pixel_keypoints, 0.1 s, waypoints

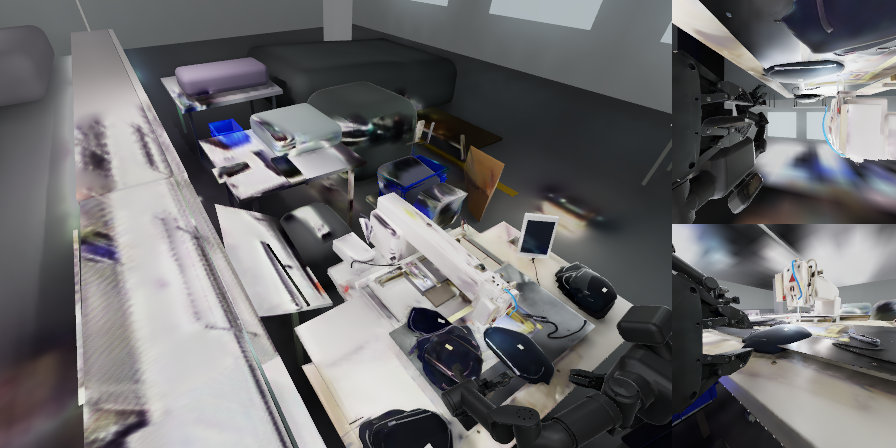R 1039 671 1492, -86 -7 51, 24 82 52, 39. L 696 613 1361, 91 -26 31, 0 -77 -64, 37. Camera 1529, 0 -77 -64

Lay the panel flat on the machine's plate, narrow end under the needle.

R768739500736720496733733501 L649745500675721497670733503
